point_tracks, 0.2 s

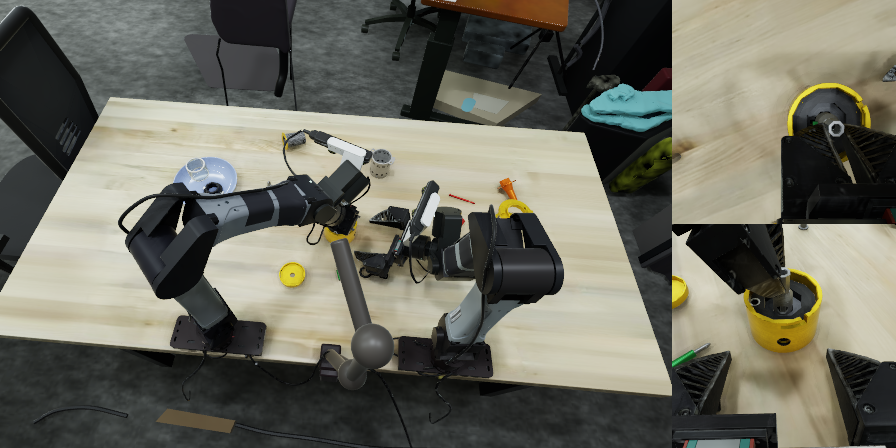R 76 29 908, -86 -18 47, 42 -78 46, 92. L 13 -19 895, 19 5 98, 89 42 -19, 14. Camera 846, 2 -50 -87
0: (413.2, 245.8, 0.851)
1: (357.7, 254.3, 0.883)
2: (375.0, 218.0, 0.934)
10: (331.3, 212.1, 0.777)
11: (347.3, 219.2, 0.892)
12: (335.0, 213.4, 0.898)

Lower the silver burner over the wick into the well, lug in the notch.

0: (413.3, 245.8, 0.851)
1: (357.7, 254.3, 0.882)
2: (375.1, 217.9, 0.934)
10: (333.1, 214.4, 0.791)
11: (345.9, 222.1, 0.907)
12: (336.1, 217.1, 0.912)
